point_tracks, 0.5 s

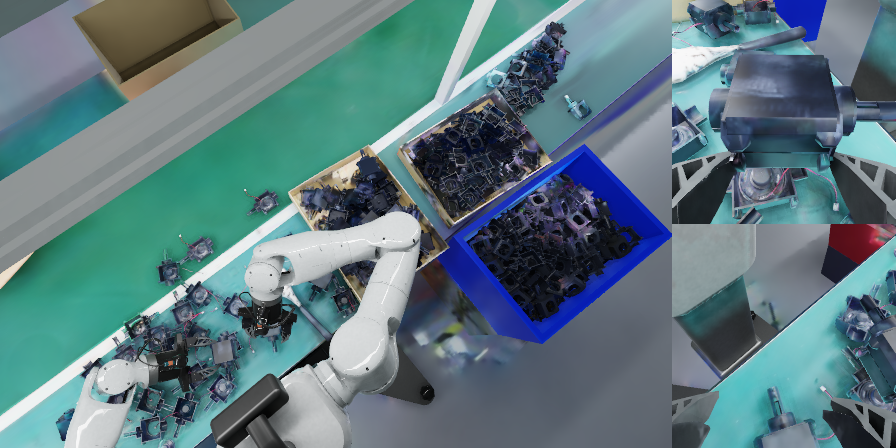R -179 300 1054, -8 81 58, -99 -12 4, 69. L -340 367 1103, 77 -1 64, 25 92 -29, 54. Camera 1260, 0 -29 -96
0: (268.2, 304.6, 0.985)
1: (285.7, 337.9, 1.053)
2: (252.8, 333.6, 1.056)
10: (170.7, 364.7, 1.026)
11: (217.1, 368.2, 1.093)
12: (212.8, 341.2, 1.114)

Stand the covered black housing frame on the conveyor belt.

0: (268.5, 304.3, 0.984)
1: (285.9, 337.6, 1.052)
2: (252.9, 333.3, 1.055)
10: (147.3, 359.3, 1.031)
11: (193.1, 347.1, 1.110)
12: (188.7, 336.2, 1.118)
